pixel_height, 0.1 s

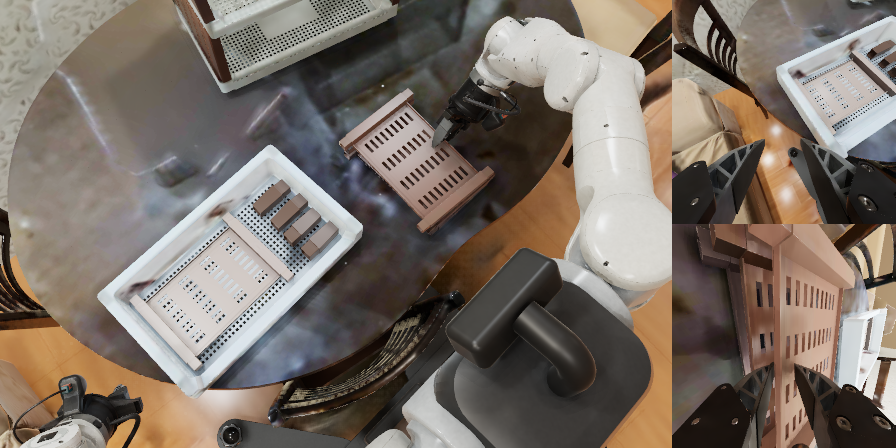R 219 1151 654, -48 78 -40, -60 -63 -50, 22. L -380 1034 108, -14 86 48, 96 0 27, 43. Camera 1209, 0 93 37, 100 0 0

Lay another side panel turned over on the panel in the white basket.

R438138070498500503478 L105396176500500500501
